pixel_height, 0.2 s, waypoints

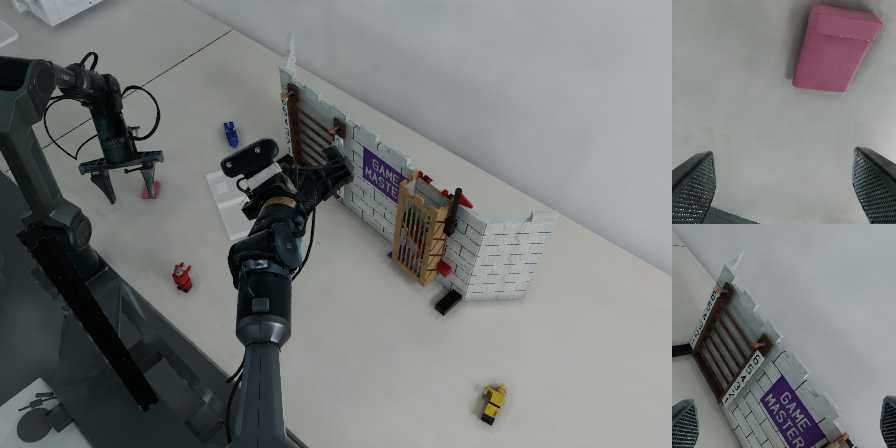R -47 633 591, 17 32 93, 85 -53 3, 100. L -434 963 822, 10 92 -39, 99 -5 15, 76. Camera 1010, -1 79 61, 100 1 0

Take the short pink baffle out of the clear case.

R307164377 L132188052497449495501
